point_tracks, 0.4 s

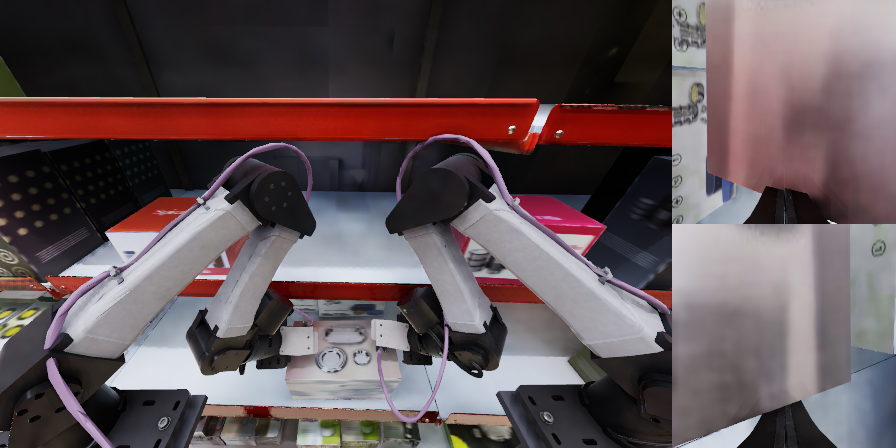R 154 279 550, -26 37 89, 7 -91 40, 0. L -115 284 543, 26 40 88, 7 90 -43, 0. Camera 691, 1 -85 -53
0: (426.9, 339.2, 0.443)
1: (397.1, 339.1, 0.546)
2: (396.8, 330.2, 0.554)
10: (262.8, 341.9, 0.437)
11: (289.6, 342.6, 0.539)
12: (289.7, 333.6, 0.547)

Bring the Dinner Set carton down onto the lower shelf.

0: (427.1, 346.5, 0.444)
1: (396.5, 349.5, 0.541)
2: (395.4, 340.3, 0.551)
10: (262.7, 348.3, 0.441)
11: (289.6, 350.5, 0.539)
12: (290.3, 341.3, 0.548)
